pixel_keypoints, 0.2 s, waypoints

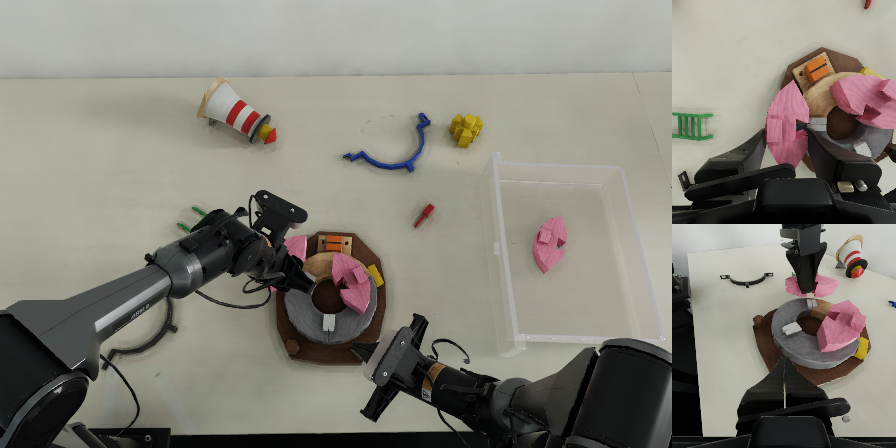R 37 194 773, -70 -15 70, 52 -78 35, 0. L -92 67 804, 15 21 96, 85 48 -24, 49. Camera 834, 0 -42 -91

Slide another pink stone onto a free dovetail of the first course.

R589731502524699505529682505 L421548508458577509429552505
